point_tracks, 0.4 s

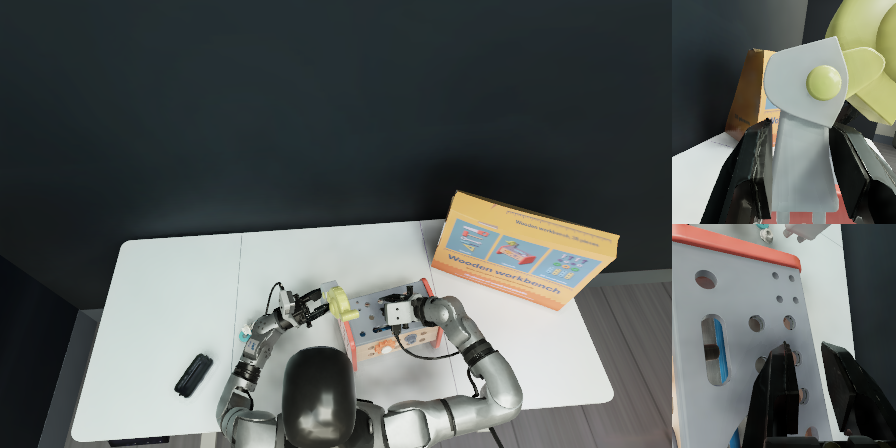R 118 198 997, -69 6 72, -7 -100 1, 21. L -19 179 992, 88 -48 -6, 33 70 -63, 34. Camera 1140, -2 -56 -83
0: (425.4, 308.7, 0.911)
1: (384.5, 312.4, 0.997)
2: (383.3, 296.0, 0.997)
10: (285.7, 319.8, 0.999)
11: (331.8, 306.3, 0.975)
12: (324.7, 288.3, 1.009)

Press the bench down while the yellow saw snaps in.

0: (425.4, 308.7, 0.911)
1: (384.5, 312.3, 0.997)
2: (383.3, 296.1, 0.997)
10: (308.9, 311.8, 0.988)
11: (352.6, 295.0, 0.953)
12: (350.2, 287.5, 0.965)
